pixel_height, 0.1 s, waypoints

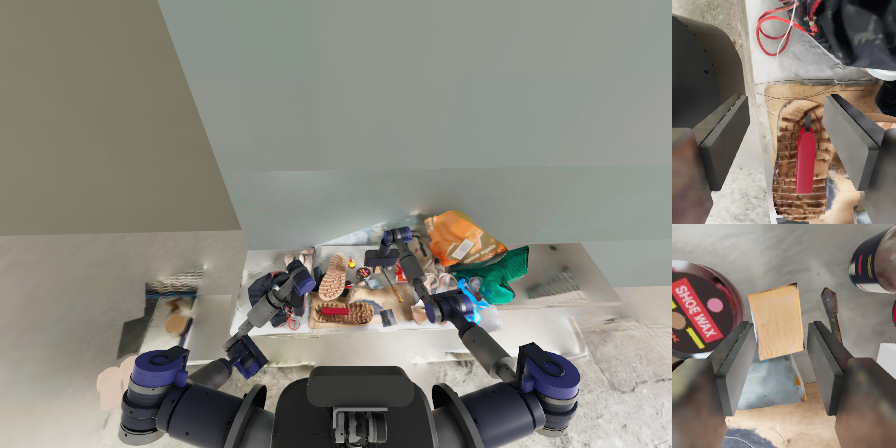R 223 1277 783, -1 100 10, 100 0 8, 32. L -130 1169 537, 0 100 0, 1 0 100, 44. Camera 1339, 1 76 65, 100 -1 0

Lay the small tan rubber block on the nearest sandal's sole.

R377270100501499499468 L302306170500500499498
